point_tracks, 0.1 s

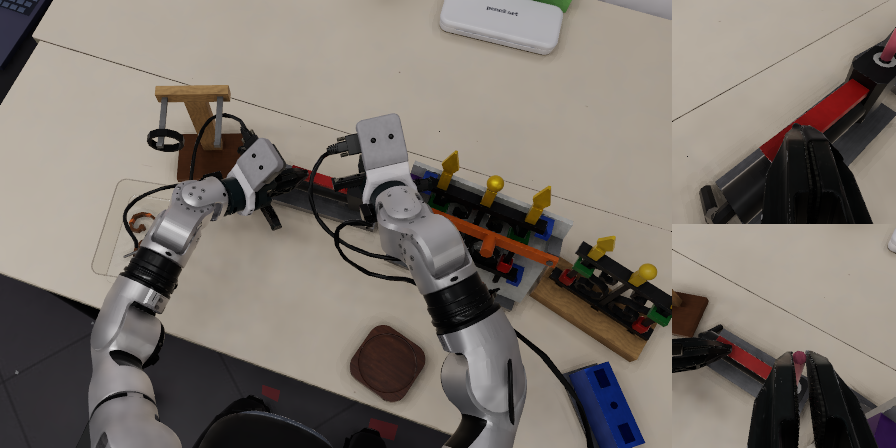R 43 -85 812, -18 -53 83, 97 -23 7, 8. L -51 -71 929, 78 -28 56, 51 80 -31, 0. Camera 922, 0 -36 -93
0: (393.4, 204.8, 0.712)
1: (358.8, 160.1, 0.811)
2: (379.8, 155.3, 0.813)
10: (229.3, 196.3, 0.862)
11: (304.4, 180.9, 0.926)
12: (297.7, 170.3, 0.932)

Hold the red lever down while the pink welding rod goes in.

0: (393.4, 205.8, 0.715)
1: (350.7, 163.1, 0.813)
2: (387.8, 154.7, 0.816)
10: (229.2, 196.2, 0.862)
11: (304.4, 181.0, 0.926)
12: (297.6, 170.1, 0.932)
